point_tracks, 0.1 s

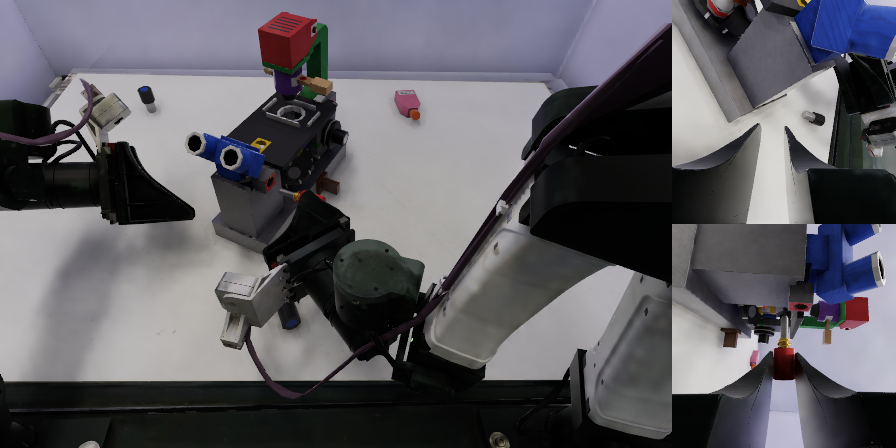R -37 -21 492, -57 -60 56, -4 -66 -75, 21. L -210 -23 533, 94 -8 34, 35 9 -93, 23. Camera 483, 3 -65 -76
0: (364.1, 270.9, 0.425)
1: (307.9, 218.1, 0.508)
2: (304.9, 195.7, 0.477)
10: (80.7, 213.4, 0.491)
11: (182.3, 208.4, 0.513)
12: (182.8, 206.7, 0.553)

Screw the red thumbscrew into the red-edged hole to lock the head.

0: (359.5, 268.2, 0.418)
1: (302.6, 205.7, 0.489)
2: (301.6, 194.6, 0.474)
10: (80.6, 213.6, 0.491)
11: (182.3, 208.5, 0.512)
12: (182.7, 206.8, 0.553)
